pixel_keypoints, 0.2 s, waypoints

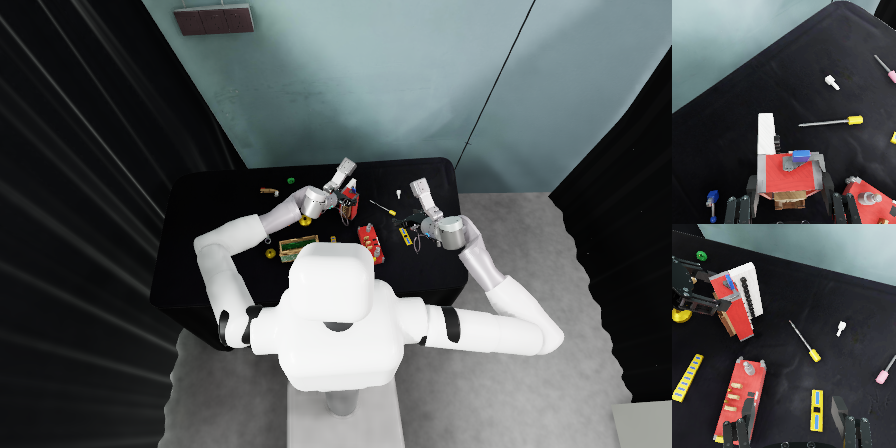R 233 -24 1218, -31 -19 93, 89 -40 21, 72. L 40 -101 1328, 43 -14 89, 79 53 -30, 60. Camera 1278, 0 -48 -88

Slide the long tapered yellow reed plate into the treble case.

R588499500557497500581481500 L498456497519460498511450491
